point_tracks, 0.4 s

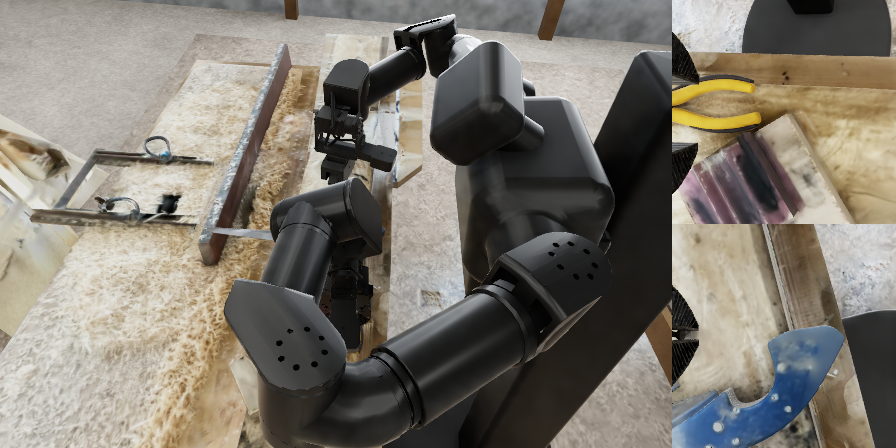R 7 -42 1192, 1 69 73, -35 68 -64, 6. L 14 175 917, 0 56 83, -100 -3 2, 42. Camera 885, 0 -69 -72
0: (338.7, 168.7, 1.105)
1: (340.8, 203.2, 1.200)
2: (337.0, 210.2, 1.184)
10: (344.5, 288.8, 0.818)
11: (327.2, 317.0, 0.918)
12: (360.2, 318.0, 0.917)

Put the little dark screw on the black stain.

0: (349.0, 192.6, 1.046)
1: (347.0, 227.9, 1.139)
2: (348.1, 234.2, 1.126)
10: (344.6, 288.7, 0.818)
11: (327.1, 317.0, 0.918)
12: (360.3, 317.9, 0.917)
